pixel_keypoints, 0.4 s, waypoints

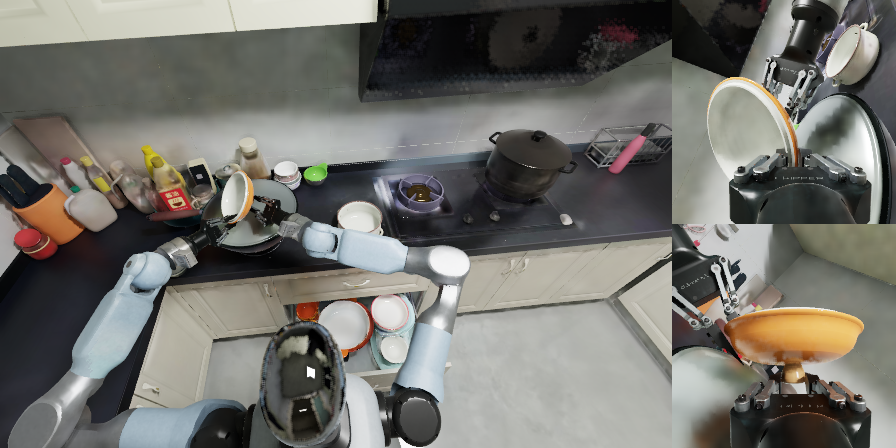R -286 -78 973, -80 -42 42, 38 -91 -17, 29. L -320 -23 956, 55 -49 68, 22 87 44, 15. Camera 933, -3 -66 -75

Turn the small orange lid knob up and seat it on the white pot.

R440487500414469497416461503 L371518501406502507398477493
